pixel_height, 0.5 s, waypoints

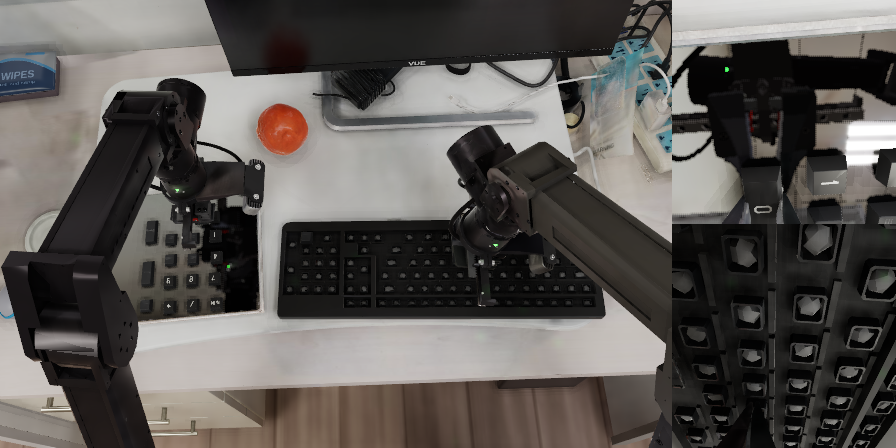R 97 843 312, -24 97 0, -2 0 -100, 0. L -259 844 391, 0 100 -4, 5 -4 -100, 16. Camera 867, -7 91 40, 100 8 0

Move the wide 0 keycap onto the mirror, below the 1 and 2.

R455262017498499501500 L203215020501500501515
